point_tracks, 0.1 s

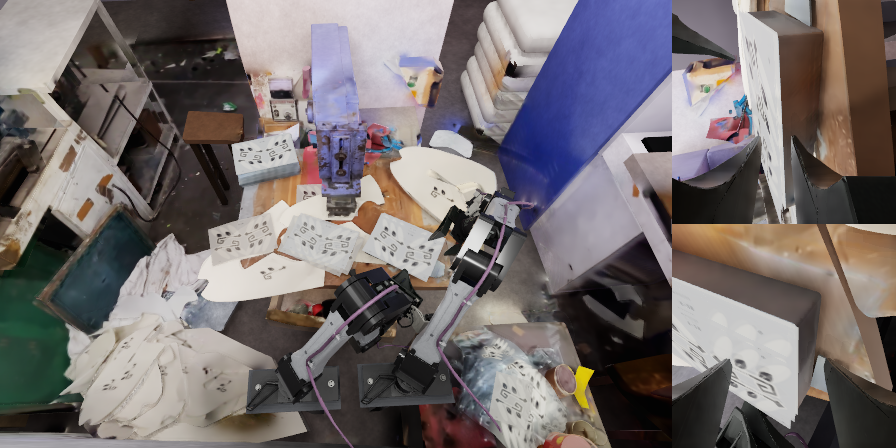R 313 60 1068, -45 21 87, 75 62 24, 69. L 197 149 1018, 66 -45 61, -16 71 69, 22. Camera 1014, -2 -50 -87
0: (471.5, 236.9, 0.963)
1: (430.2, 234.9, 1.057)
2: (450.2, 252.9, 1.078)
10: (380.5, 300.6, 0.946)
11: (402.7, 280.6, 1.033)
12: (407.0, 271.7, 1.004)

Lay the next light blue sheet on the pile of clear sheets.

0: (470.6, 238.7, 0.971)
1: (429.8, 236.6, 1.065)
2: (449.3, 254.5, 1.085)
10: (381.7, 297.6, 0.947)
11: (403.7, 278.0, 1.035)
12: (407.9, 269.1, 1.006)
